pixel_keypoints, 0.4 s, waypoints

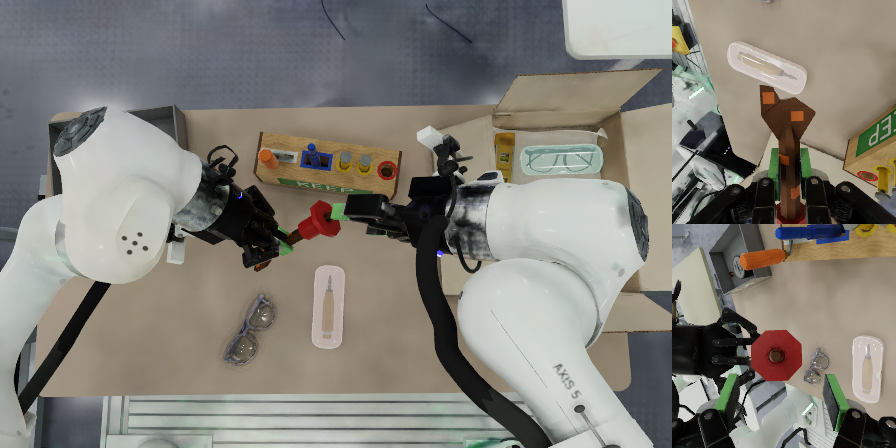R 24 -6 628, -73 -4 68, 65 29 71, 76. L -85 30 704, 51 38 78, -14 -85 51, 19. Camera 904, -1 -11 -99

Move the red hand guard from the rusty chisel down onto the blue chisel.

R556494558467476546510503549 L397484500447520493449536507
